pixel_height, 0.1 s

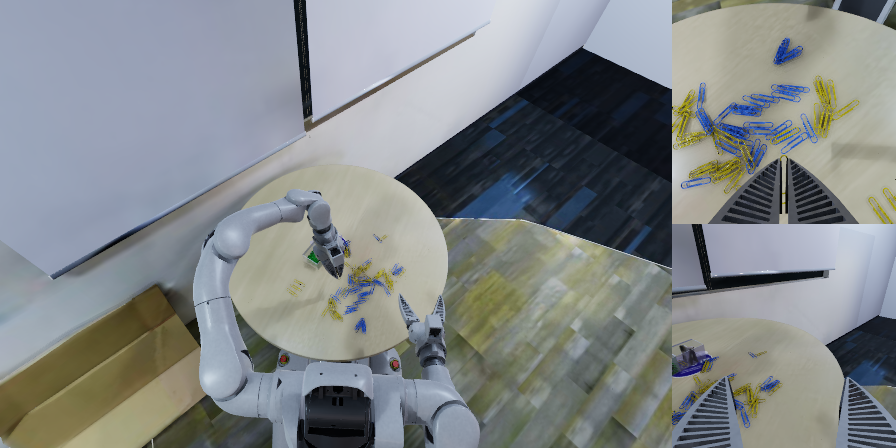R 276 1152 495, 3 34 94, 100 1 -4, 119. L 9 1234 620, 20 96 -20, -89 9 -44, 5. Camera 1317, 0 83 56, 100 0 0

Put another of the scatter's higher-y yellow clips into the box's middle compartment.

L338265088503488498501
